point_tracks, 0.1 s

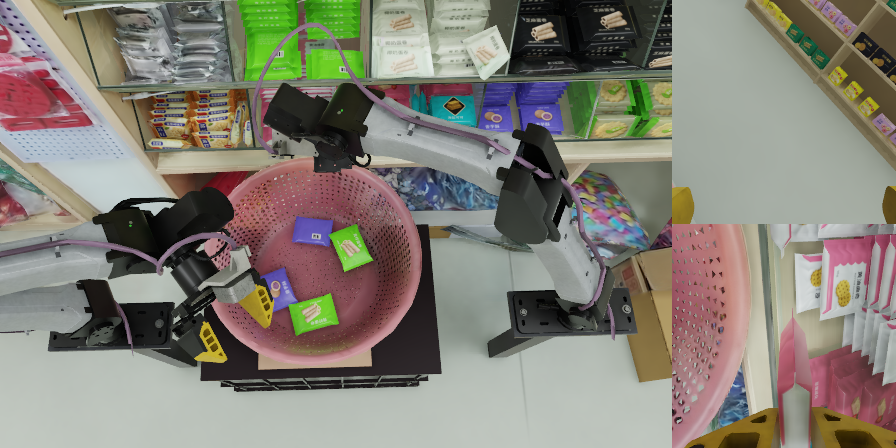R -3 -144 942, -1 -15 99, -2 -99 -15, 13. L -133 160 787, 59 81 -2, -59 42 -69, 83. Camera 979, -2 -34 -94
0: (334.6, 139.4, 0.823)
1: (334.1, 149.1, 0.944)
2: (333.8, 129.5, 0.939)
10: (192.5, 268.4, 0.790)
11: (215.2, 357.9, 0.752)
12: (266.7, 317.3, 0.823)

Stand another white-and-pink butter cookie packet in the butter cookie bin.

0: (331.3, 140.6, 0.836)
1: (333.4, 148.0, 0.957)
2: (332.8, 130.0, 0.952)
10: (192.9, 268.0, 0.790)
11: (214.8, 357.7, 0.752)
12: (267.1, 317.0, 0.824)
